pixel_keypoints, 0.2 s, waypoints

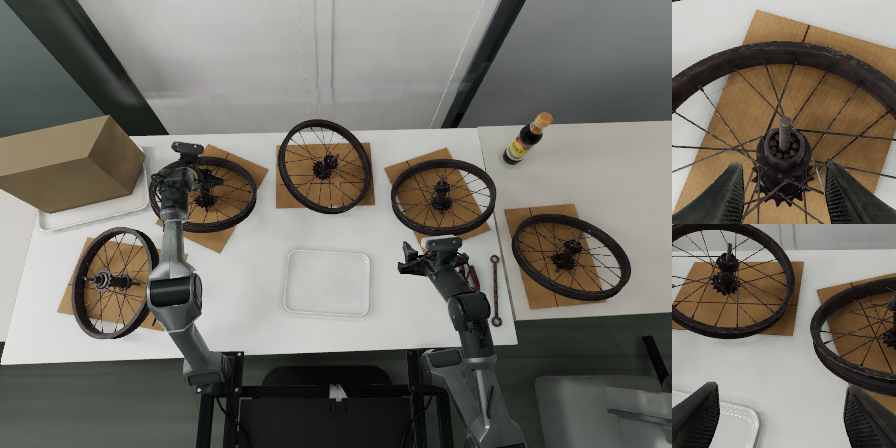R 201 52 924, -24 -50 83, 97 -11 22, 67. L -390 -134 1101, -12 -16 98, 98 11 14, 43. Camera 1193, 1 -35 -94

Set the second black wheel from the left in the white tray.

R607578500568536501599529499 L354432508377432508351427507
